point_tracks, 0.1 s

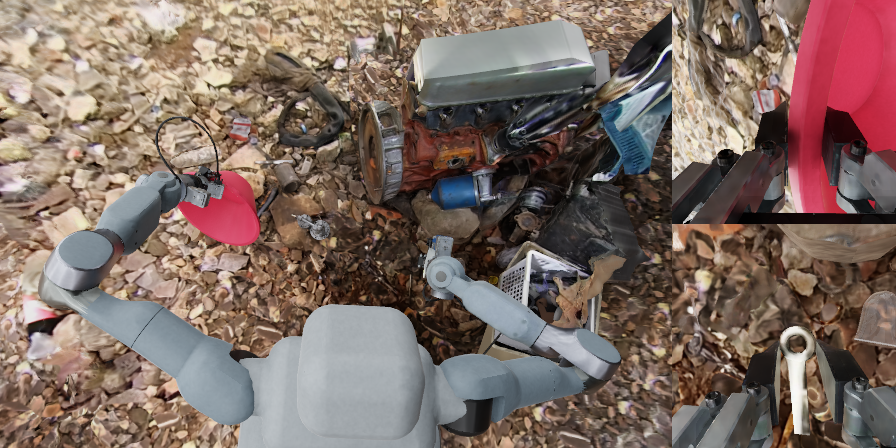R 296 110 1381, 6 -6 100, 99 16 -5, 24. L -369 -147 1355, 23 -24 94, -32 90 31, 17. Camera 1577, 1 -36 -93
0: (434.1, 263.7, 1.261)
1: (421.1, 257.0, 1.382)
2: (434.8, 259.3, 1.379)
10: (198.7, 183.0, 1.241)
11: (217.7, 182.8, 1.360)
12: (220.5, 172.0, 1.349)

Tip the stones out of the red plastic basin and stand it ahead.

0: (434.1, 263.7, 1.261)
1: (424.9, 257.6, 1.381)
2: (431.1, 258.6, 1.380)
10: (212.8, 185.3, 1.241)
11: (228.7, 188.0, 1.360)
12: (230.4, 182.0, 1.357)
